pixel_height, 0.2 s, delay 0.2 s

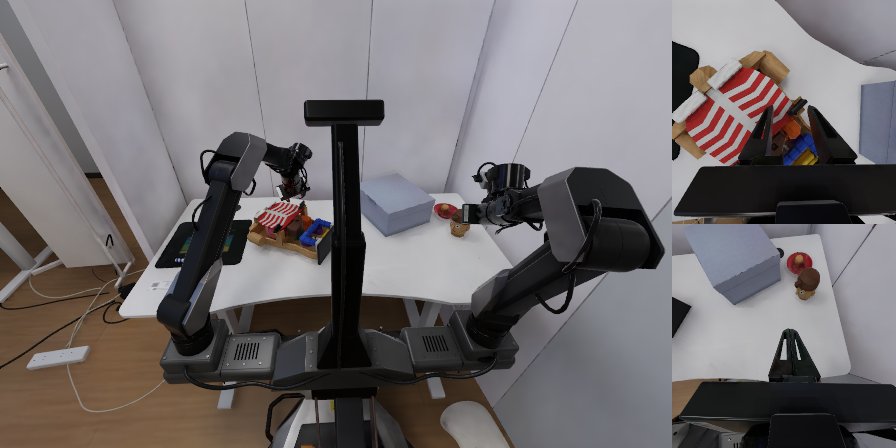R 373 452 625, 6 64 76, 100 1 -9, 0. L -144 536 859, -4 83 56, 91 -20 36, 44. Camera 673, 0 61 80, 100 0 0

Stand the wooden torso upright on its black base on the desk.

R472217221500500500500 L266194151493474450518
